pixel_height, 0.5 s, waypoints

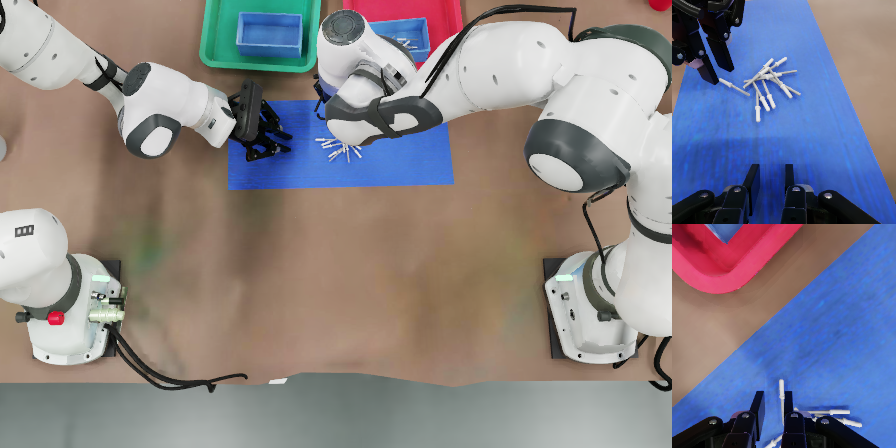R -2 1219 523, -1 100 -1, 77 0 -63, 20. L -126 1240 471, 69 72 -7, -11 0 -99, 24. Camera 1257, -1 97 23, 100 1 0

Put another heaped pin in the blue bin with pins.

R343121023502499499501 L285143015499500500501
